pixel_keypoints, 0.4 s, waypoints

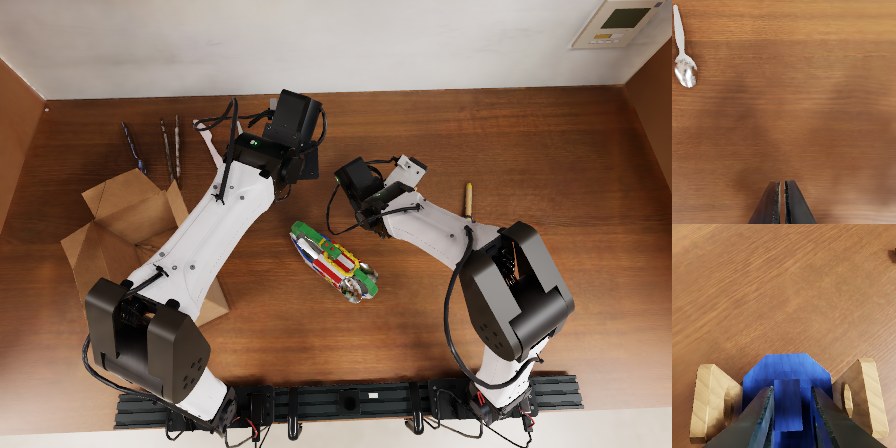R 143 -69 801, 43 -28 86, 80 56 -22, 19. L -84 -126 698, -4 -21 98, 100 -4 3, 4. Camera 793, 0 -36 -93

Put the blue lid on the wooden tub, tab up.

R548468470559440472570453476 L451407500464403500449403500
